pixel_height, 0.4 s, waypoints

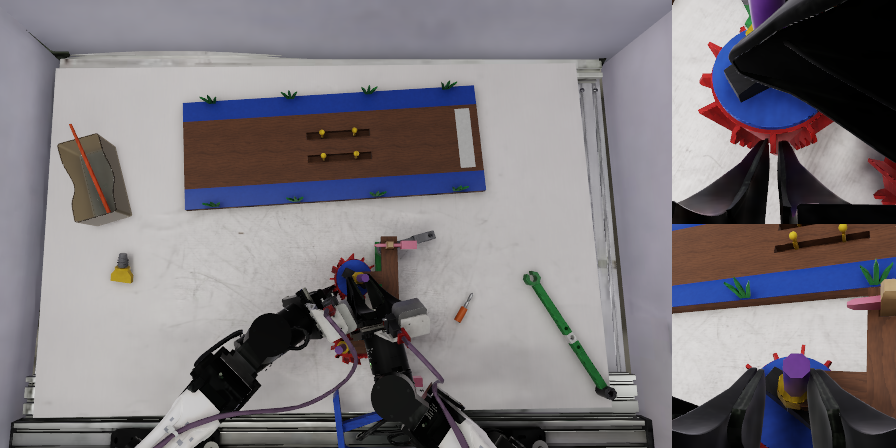R 48 705 -3, -22 15 96, 95 26 18, 25. L 1 749 -20, 74 45 50, 50 14 -86, 3. Camera 841, 1 99 13, 100 -1 0

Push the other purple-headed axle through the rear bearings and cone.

R378281168490502494502 L333293093500500500497
